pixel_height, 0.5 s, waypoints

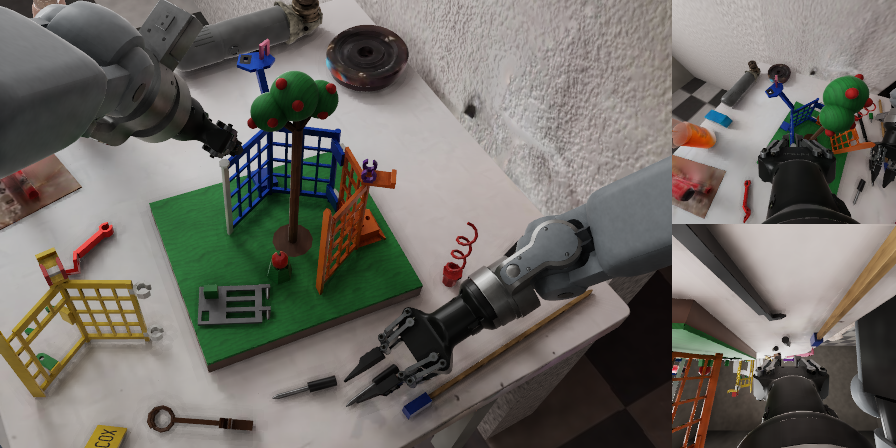R 90 813 330, -80 41 -45, 49 1 -87, 28. L -79 654 577, 34 82 45, 81 -1 -58, 16. Camera 845, 6 81 58, 100 -8 0

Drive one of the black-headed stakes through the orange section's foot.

R369362039505522487501 L233146191500500500501
